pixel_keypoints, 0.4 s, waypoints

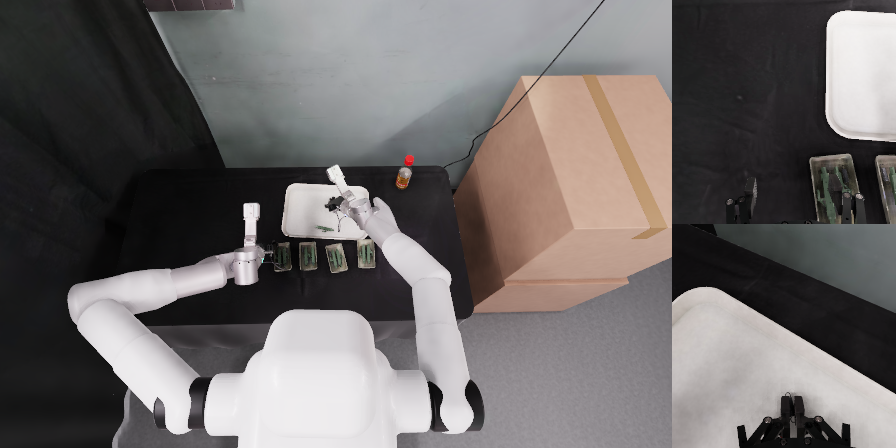R -11 -88 1347, -38 -23 90, 85 -47 24, 4. L -240 67 1182, -6 -16 99, 100 -6 5, 70. Camera 1184, 1 -45 -90

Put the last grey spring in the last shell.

R514484448501471455505469453 L420544500441530500410532500
